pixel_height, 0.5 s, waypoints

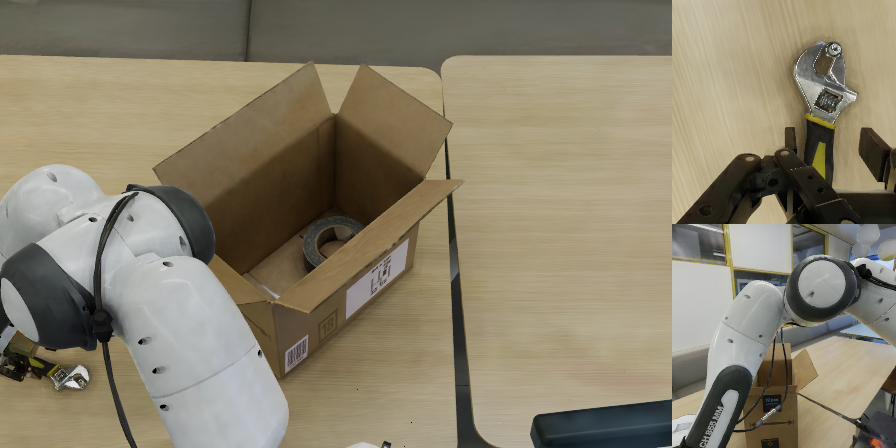R -493 1255 599, 17 98 -5, -28 0 -96, 52. Camera 1300, 0 82 57, 100 0 0

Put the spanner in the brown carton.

R043365021501503500500
